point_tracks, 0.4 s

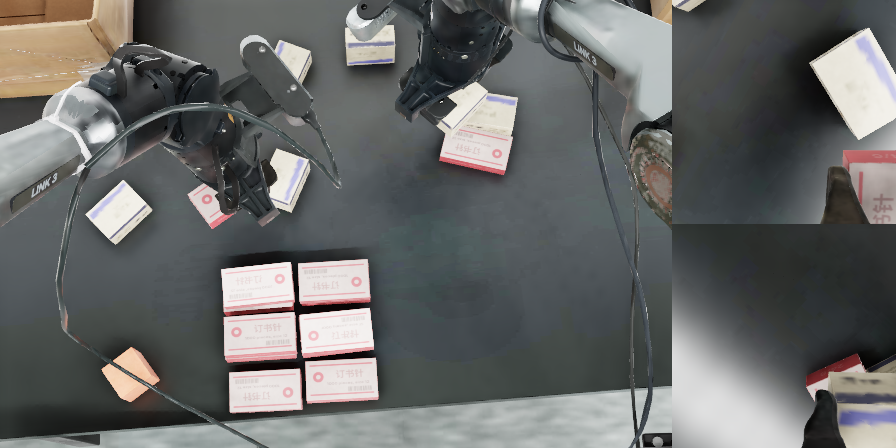R 111 -129 847, 4 31 95, 69 -70 20, 51. L -86 -46 825, 16 22 96, 59 76 -27, 38. Camera 853, -4 -31 -95
0: (462.1, 27.0, 0.733)
1: (425.2, 116.2, 0.840)
2: (474.1, 67.2, 0.854)
10: (206.6, 135.3, 0.710)
11: (261.9, 198.4, 0.818)
12: (227.6, 152.4, 0.833)

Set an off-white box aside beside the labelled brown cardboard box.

0: (577.5, 78.1, 0.734)
1: (528.7, 158.7, 0.842)
2: (571.1, 113.4, 0.854)
10: (206.9, 135.1, 0.710)
11: (259.7, 195.4, 0.819)
12: (229.8, 155.2, 0.832)
